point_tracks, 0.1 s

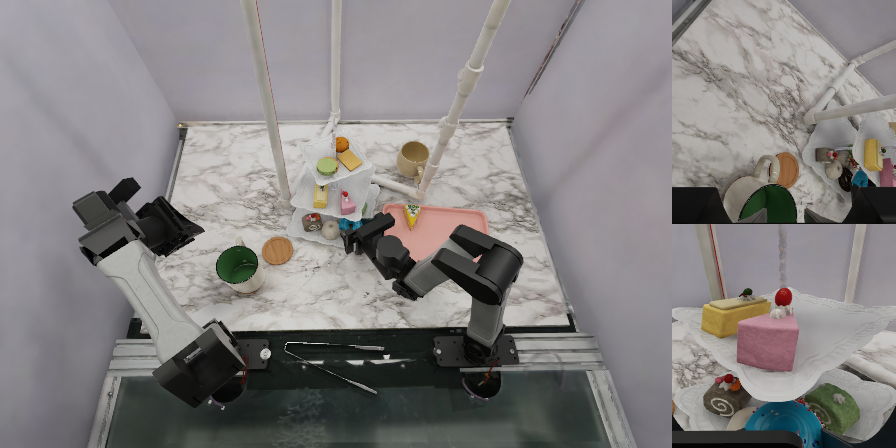R 42 9 1017, -51 -68 52, 86 -44 27, 59. L -308 24 809, 22 -26 94, 77 -55 -33, 32. Camera 961, 0 -49 -87
0: (376.3, 259.3, 0.955)
1: (339.1, 233.7, 1.007)
2: (363.4, 220.9, 1.028)
10: (158.3, 253.5, 0.696)
11: (202.7, 228.5, 0.800)
12: (187.5, 241.4, 0.818)

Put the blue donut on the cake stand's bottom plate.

0: (375.6, 256.2, 0.964)
1: (339.7, 229.8, 1.014)
2: (361.9, 218.5, 1.035)
10: (158.3, 253.4, 0.696)
11: (202.7, 228.4, 0.800)
12: (187.4, 241.4, 0.818)
